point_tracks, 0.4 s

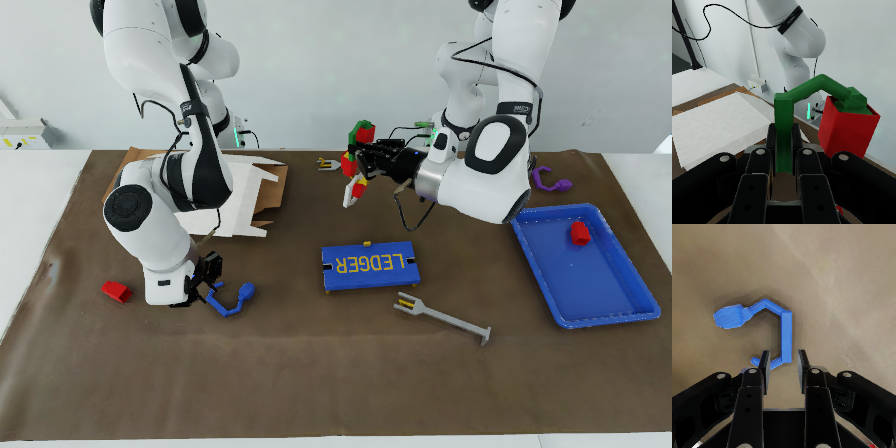R -279 149 857, 6 51 86, -64 68 -36, 28. L 42 -160 838, -77 -38 52, 64 -56 53, 14. Camera 876, 2 -58 -82
0: (185.5, 270.0, 0.754)
1: (215.2, 284.6, 0.866)
2: (198.2, 301.1, 0.849)
10: (404.3, 165.7, 0.776)
11: (360.6, 144.6, 0.847)
12: (350.9, 151.8, 0.829)

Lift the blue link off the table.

0: (185.5, 270.0, 0.754)
1: (215.2, 284.6, 0.866)
2: (198.2, 301.0, 0.849)
10: (400.7, 178.4, 0.783)
11: (356.0, 156.6, 0.849)
12: (350.1, 160.8, 0.838)
